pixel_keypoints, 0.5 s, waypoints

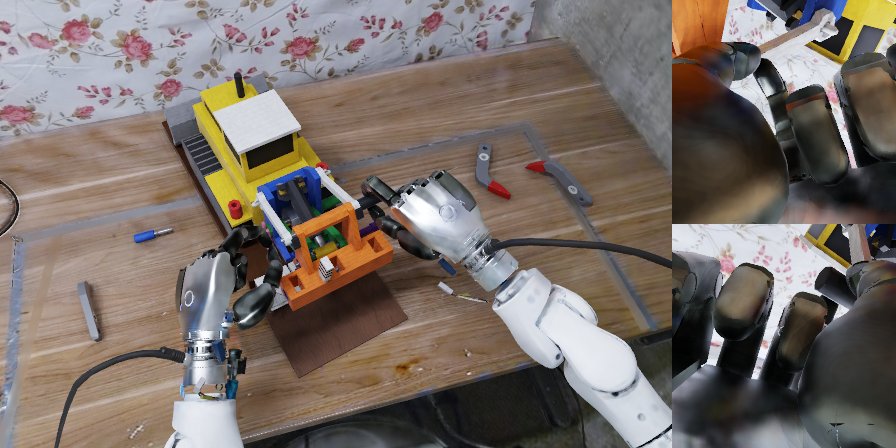R 47 -32 798, -80 -11 58, 23 85 48, 13, tips 54 -142 239, 54 -166 239, 48 -134 149, 70 -130 139, 78 -143 115. L -86 26 783, 62 -53 58, -68 -73 6, 0, tips -18 152 230, -21 158 230, -7 147 143, 14 148 139, 24 161 123. Camera 893, 0 -56 -83

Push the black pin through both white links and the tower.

R611478500532457505534475496t500500500i500500500r500500500 L379605505438517504448533504i500500500m500500500
